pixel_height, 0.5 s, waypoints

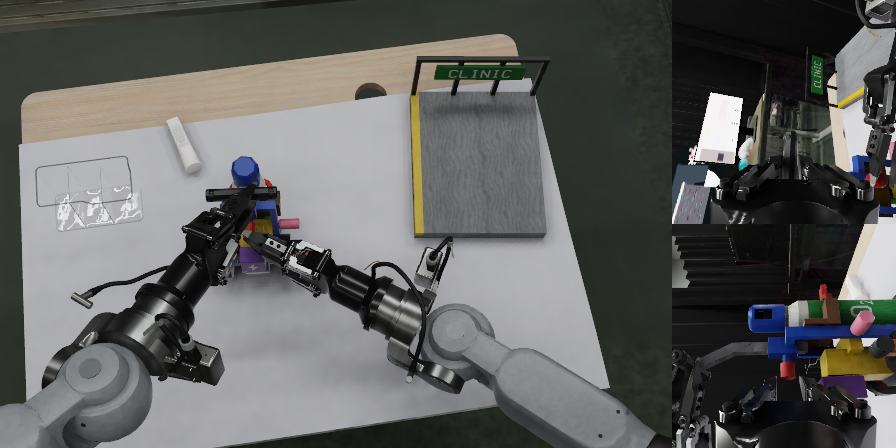R -109 1114 395, -89 -1 46, -1 100 0, 25. L -100 1007 413, 46 27 84, 6 94 -33, 15. Camera 1270, 0 94 35, 100 0 0

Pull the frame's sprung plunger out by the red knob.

R251239155500500500499 L252196257499500500511
